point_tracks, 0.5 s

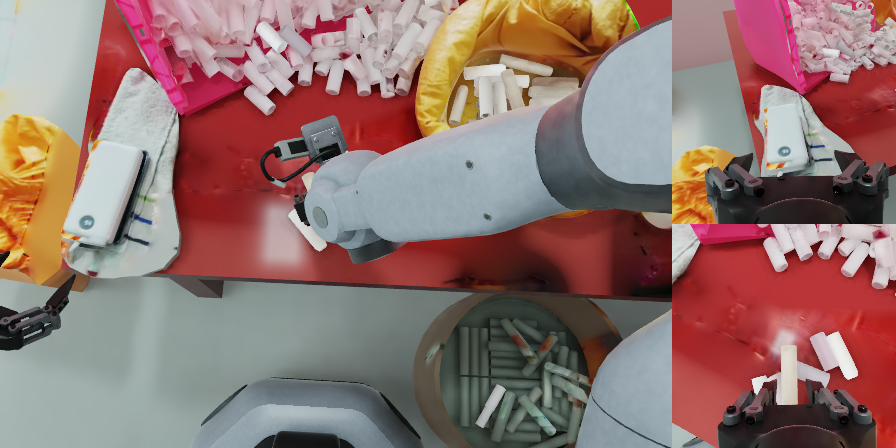R -21 -38 889, -13 -6 99, 91 -39 10, 33. L -373 53 774, 25 -61 75, 95 32 -6, 90. Camera 907, 0 -26 -97
0: (331.9, 199.1, 0.770)
1: (304.4, 204.7, 0.886)
2: (338.2, 190.4, 0.892)
10: (-25.9, 337.2, 0.683)
11: (80.3, 280.2, 0.770)
12: (0.3, 252.2, 0.777)

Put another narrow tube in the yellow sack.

0: (329.6, 201.4, 0.790)
1: (312.8, 201.9, 0.908)
2: (325.2, 196.8, 0.910)
